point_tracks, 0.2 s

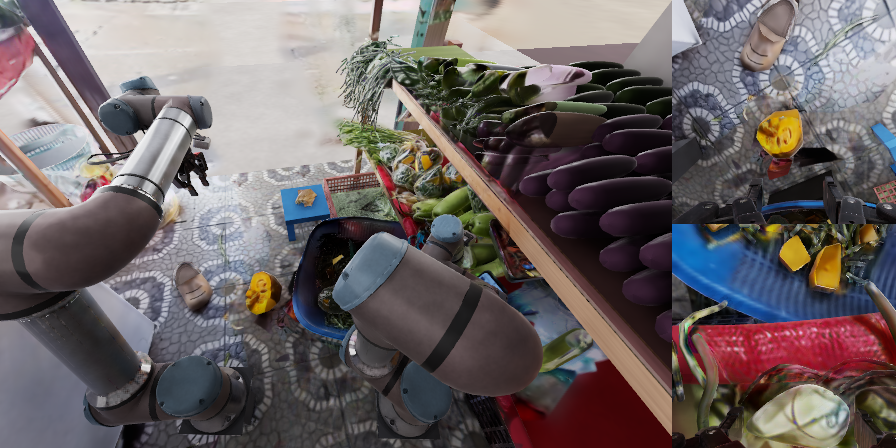R 397 163 932, 38 50 78, -18 -79 59, 88. L -436 -115 876, 22 76 61, 29 -64 71, 52. Camera 1163, 3 -64 -77
0: (450.5, 257.7, 0.839)
1: (459.5, 286.5, 0.900)
2: (445.9, 258.3, 0.964)
10: (178.9, 153.8, 0.803)
11: (207.1, 182.2, 0.902)
12: (192.6, 194.6, 0.851)

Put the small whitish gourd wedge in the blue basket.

0: (450.6, 257.7, 0.839)
1: (456.9, 280.8, 0.912)
2: (448.4, 263.2, 0.952)
10: (178.9, 153.8, 0.804)
11: (207.1, 182.2, 0.902)
12: (192.5, 194.7, 0.851)
